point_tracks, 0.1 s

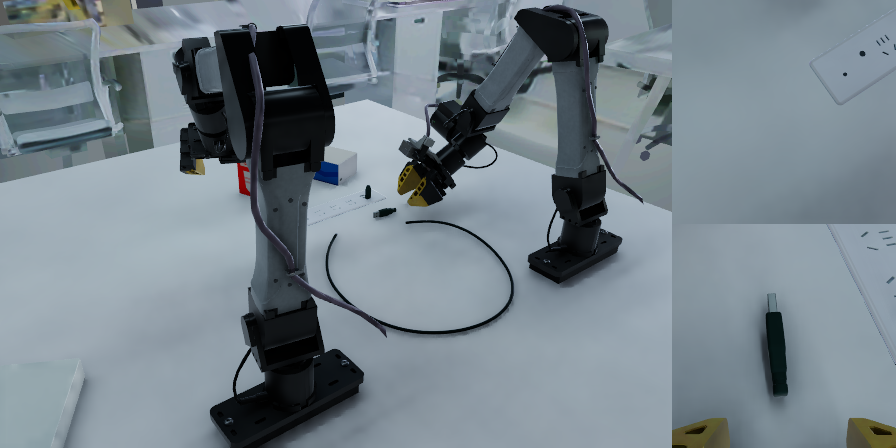R 152 -62 1254, -76 65 5, -37 -50 78, 41. L -180 -98 1005, 0 41 91, 100 -7 3, 87. Camera 589, 0 -88 -48
0: (452.0, 157.4, 1.247)
1: (415.0, 201.5, 1.230)
2: (401.4, 188.1, 1.278)
10: (216.5, 126.1, 0.895)
11: (261.2, 163.8, 1.006)
12: (197.7, 167.9, 1.003)

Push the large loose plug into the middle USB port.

0: (448.9, 156.2, 1.250)
1: (411.8, 199.5, 1.229)
2: (397.7, 185.9, 1.275)
10: (200.8, 113.5, 0.864)
11: (240.1, 153.1, 0.983)
12: (172.0, 159.0, 0.962)
